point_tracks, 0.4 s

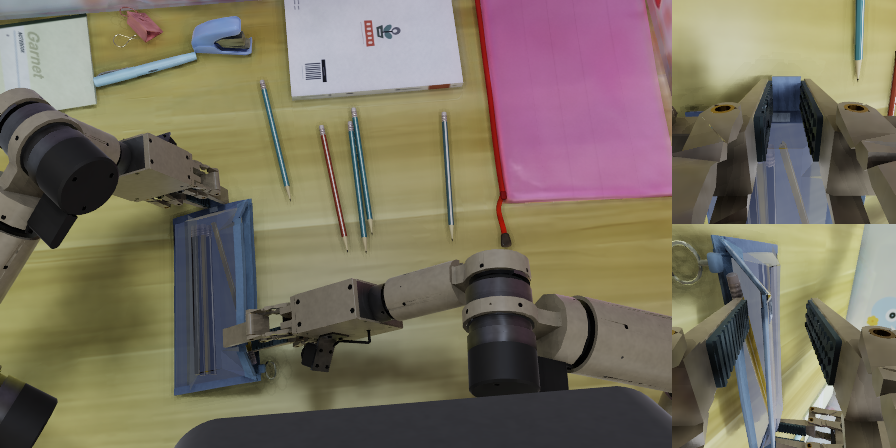R -100 129 824, -78 28 56, -62 -23 -75, 36. L -157 -34 925, 39 18 90, 91 -21 -35, 17. Camera 901, 0 -34 -94
0: (330.5, 316.7, 0.757)
1: (264.7, 341.1, 0.845)
2: (229.6, 335.7, 0.803)
10: (153.3, 174.2, 0.817)
11: (224.1, 194.1, 0.919)
12: (199.4, 200.6, 0.932)

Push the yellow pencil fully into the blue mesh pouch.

0: (326.6, 317.1, 0.759)
1: (261.1, 341.2, 0.846)
2: (226.5, 336.1, 0.805)
10: (153.3, 174.2, 0.817)
11: (218.3, 195.6, 0.922)
12: (204.9, 199.2, 0.929)
